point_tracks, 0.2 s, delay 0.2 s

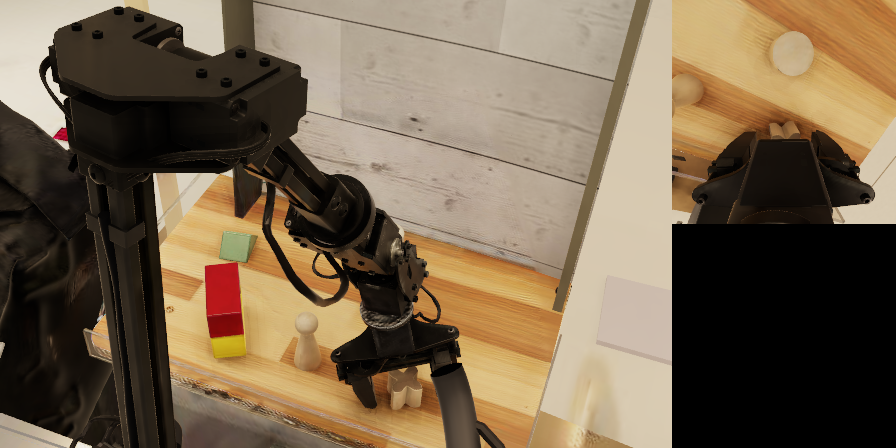R 56 133 697, 18 71 68, 98 -20 -5, 49. Camera 599, 0 -73 -69
0: (383.0, 289.1, 0.615)
1: (362.4, 391.2, 0.698)
2: (444.3, 375.1, 0.695)

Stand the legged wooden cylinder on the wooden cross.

0: (392.3, 191.8, 0.606)
1: (357.2, 305.5, 0.689)
2: (441.0, 291.5, 0.692)
